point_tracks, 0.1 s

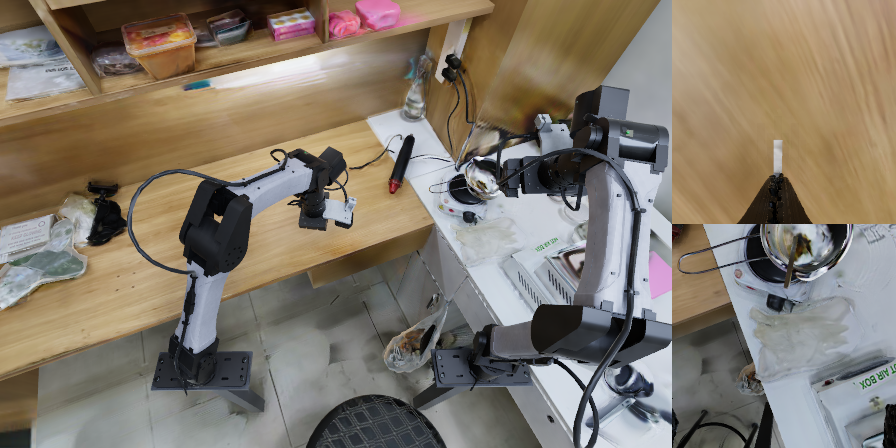R 372 -75 701, 0 10 99, 100 -1 0, 94. L -51 5 954, 3 49 87, -10 87 -49, 2. Camera 857, 0 -54 -84
0: (566.0, 169.9, 0.581)
1: (497.8, 185.7, 0.701)
2: (556.5, 185.1, 0.700)
10: (313.0, 201.2, 0.849)
11: (316.3, 229.6, 0.948)
12: (317.3, 222.3, 0.959)

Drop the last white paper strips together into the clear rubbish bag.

0: (566.0, 169.9, 0.581)
1: (497.8, 185.7, 0.701)
2: (556.4, 185.1, 0.700)
10: (316.0, 202.8, 0.847)
11: (319.7, 230.7, 0.947)
12: (320.6, 224.1, 0.956)
